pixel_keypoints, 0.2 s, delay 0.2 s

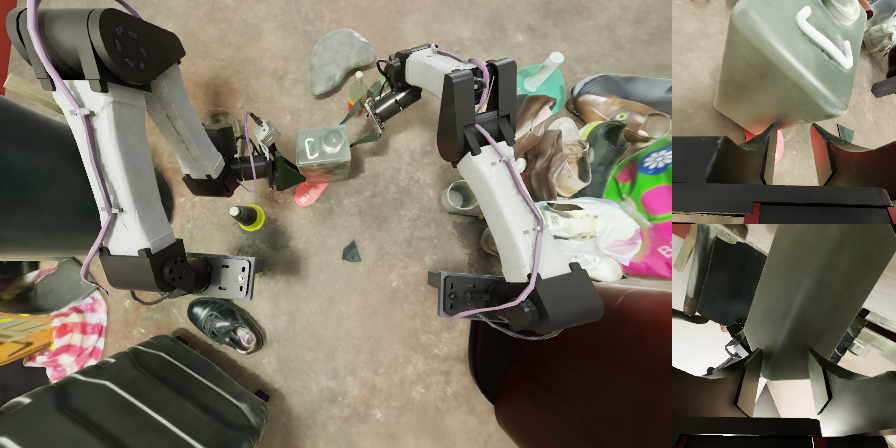R 30 -239 611, -82 39 42, 54 77 33, 52. L -102 -139 626, 89 -23 39, 43 68 -59, 38. Camera 741, -4 -11 -99

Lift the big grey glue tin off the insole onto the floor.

R553331515506356517519387510 L418436501467434503459417503
